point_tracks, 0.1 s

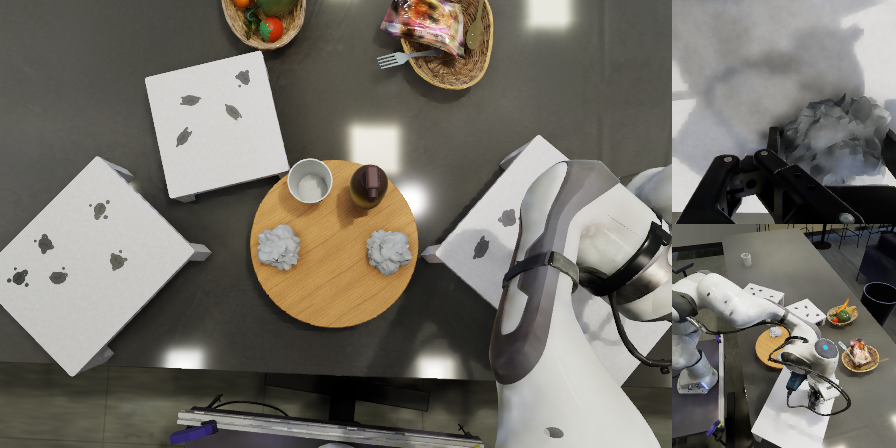R 371 -8 739, 3 6 100, -76 -65 6, 76. Camera 899, -1 -8 -100
0: (612.1, 212.6, 0.619)
1: (593.3, 238.4, 0.736)
2: (545.9, 199.1, 0.742)

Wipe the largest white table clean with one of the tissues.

0: (585.2, 187.5, 0.632)
1: (559.9, 211.4, 0.749)
2: (532.8, 188.3, 0.753)
